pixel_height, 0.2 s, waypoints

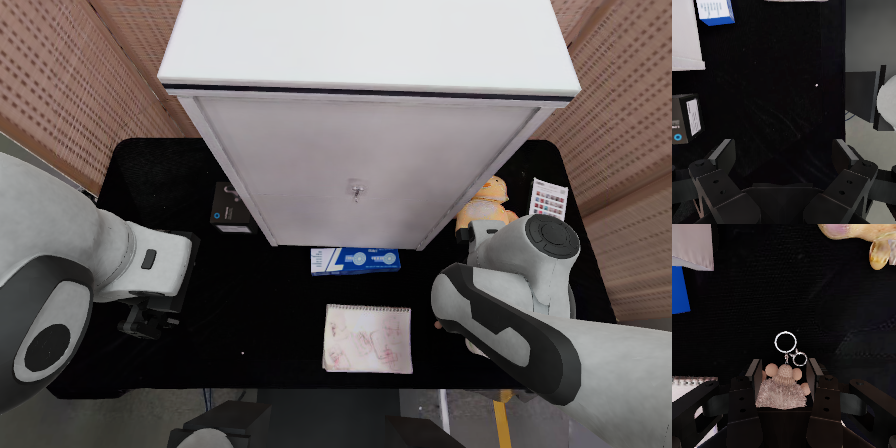R 291 704 133, 1 100 0, 100 -1 0, 40. L -248 495 80, 1 100 -4, -8 -4 -100, 85. Camera 797, 1 93 37, 100 -1 0

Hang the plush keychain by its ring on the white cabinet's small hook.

R458283086500497501501
